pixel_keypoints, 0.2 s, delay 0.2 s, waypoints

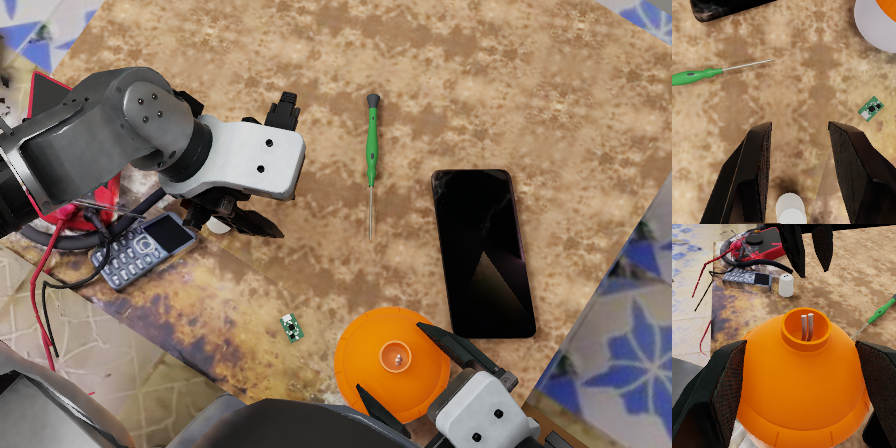R 46 106 623, -66 -55 51, 71 -68 18, 60. L -45 -9 695, 57 39 72, -26 92 -29, 31. Camera 754, 0 -28 -96

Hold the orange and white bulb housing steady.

R685870500525766501595657499 L270416518385519524382409528
